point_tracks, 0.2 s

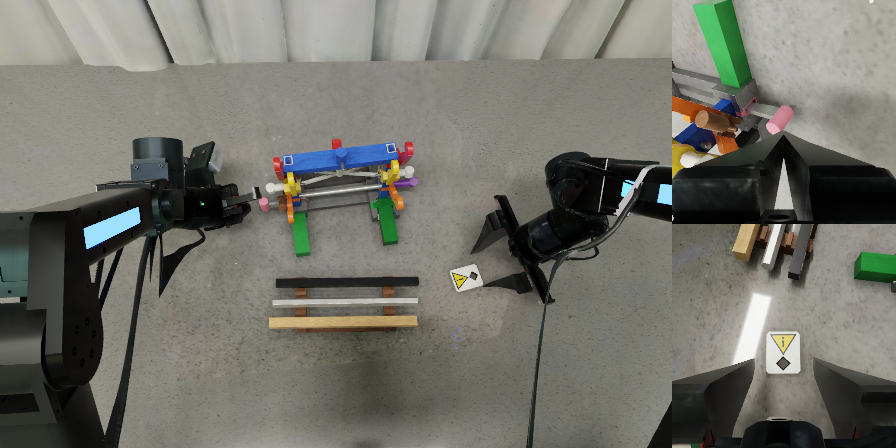R 232 69 742, -50 44 74, -26 -90 36, 53. L -147 -25 768, 46 -3 89, -87 19 46, 0. Camera 761, 0 -38 -93
0: (546.1, 235.2, 0.653)
1: (491.5, 289.3, 0.729)
2: (474.4, 246.6, 0.755)
10: (191.9, 208.9, 0.661)
11: (241.1, 210.1, 0.772)
12: (250.6, 207.6, 0.763)

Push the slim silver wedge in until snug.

0: (546.2, 235.3, 0.653)
1: (491.6, 289.4, 0.729)
2: (474.4, 246.5, 0.755)
10: (191.1, 207.6, 0.678)
11: (242.7, 209.4, 0.787)
12: (251.7, 207.2, 0.776)
